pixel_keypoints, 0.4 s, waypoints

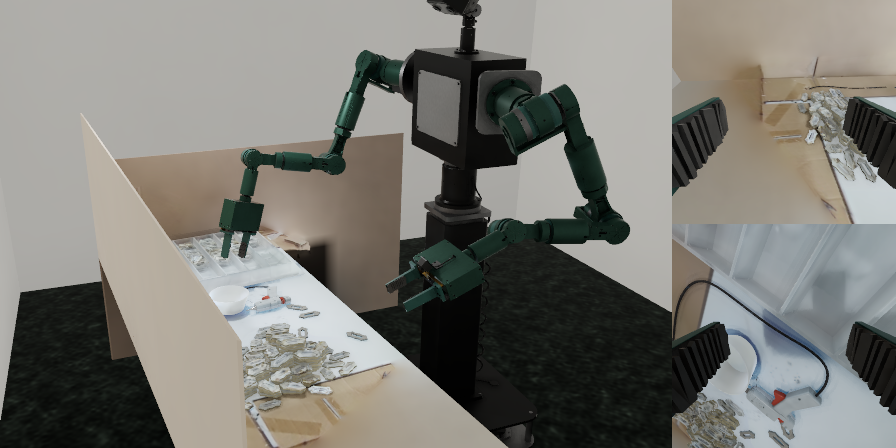R -314 90 2110, -22 97 8, 47 3 88, 80. L 141 154 1483, -87 46 -17, -35 -35 87, 80. Camera 916, 0 -94 -34

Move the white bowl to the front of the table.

R419522456399581454421581453
